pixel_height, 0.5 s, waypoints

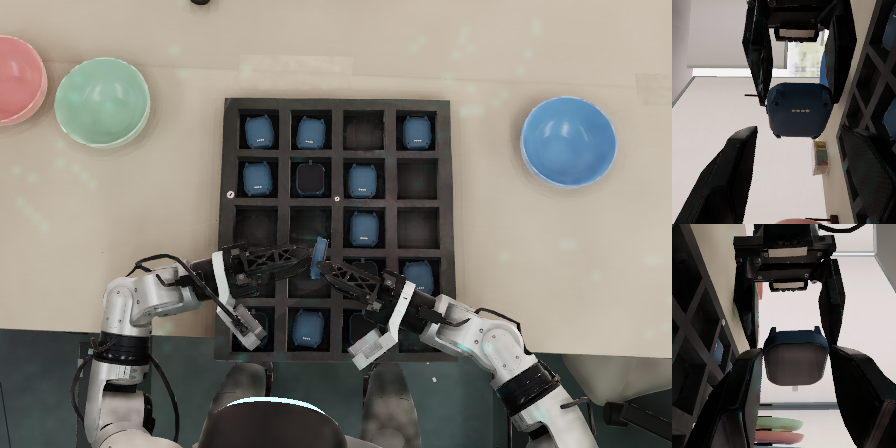R -9 852 136, -91 1 40, -1 -100 0, 38. L -38 853 154, 97 -2 24, 1 100 1, 50. Camera 987, 0 97 22, 100 0 0

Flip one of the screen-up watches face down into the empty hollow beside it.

R327272135500500500488 L311259134501501501499
